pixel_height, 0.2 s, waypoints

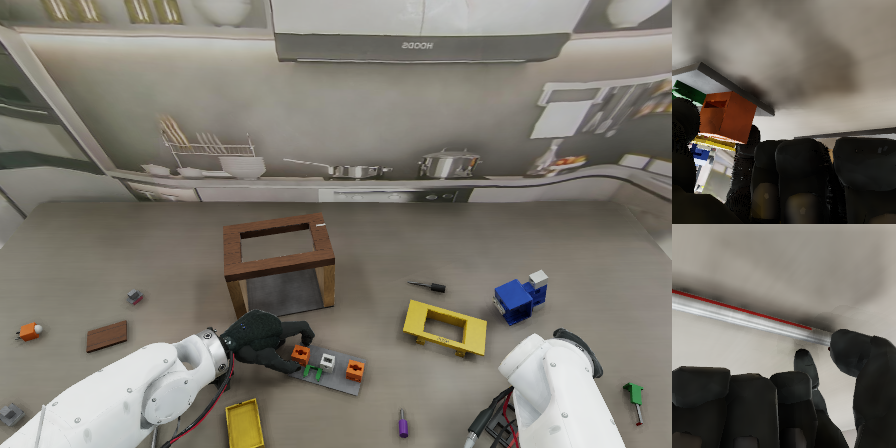R 399 675 351, -21 83 52, -98 -20 -8, 19, tips -17 -134 176, -17 -166 176, -15 -132 119, 0 -126 108, 13 -127 98. L -60 667 348, 78 57 -27, 29 6 96, 36, tips -16 132 190, -14 178 186, -9 142 118, 2 139 106, 16 129 87. Camera 694, 1 69 72, 100 -1 0

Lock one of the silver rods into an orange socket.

R542357012500501501499t499501500 L299353027500499500502t501501500i501499500
